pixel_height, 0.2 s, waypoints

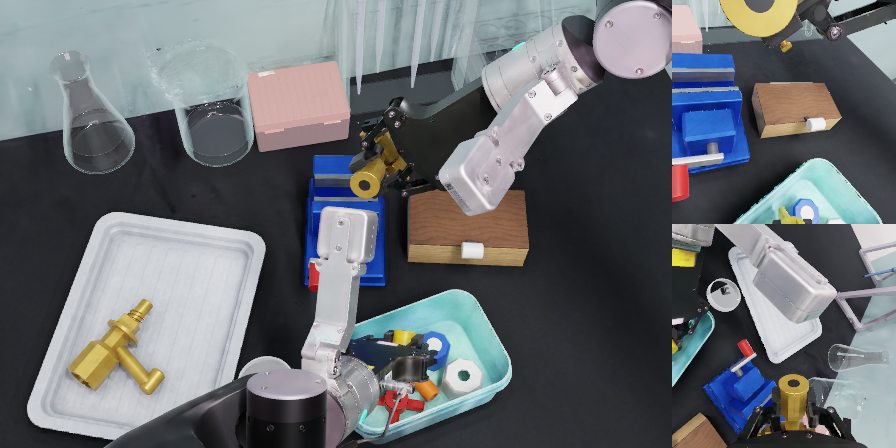R 35 631 450, -73 68 -6, -62 -63 47, 23. L 66 788 351, 40 69 60, 91 -29 -28, 21. Camera 852, 0 85 53, 100 0 0

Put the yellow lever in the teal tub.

R375172221500500500487 L402347057500500500485
